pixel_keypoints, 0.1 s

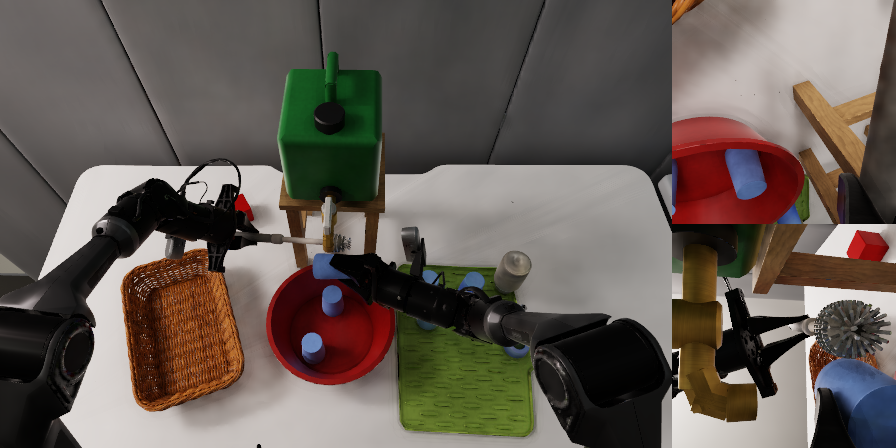R 10 72 790, -85 -29 44, 23 55 80, 38. L -151 23 850, 47 23 85, 11 -97 20, 14. Camera 896, -2 -54 -84

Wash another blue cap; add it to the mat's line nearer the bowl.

R573604500505561520508570481 L347496514399515508397532511
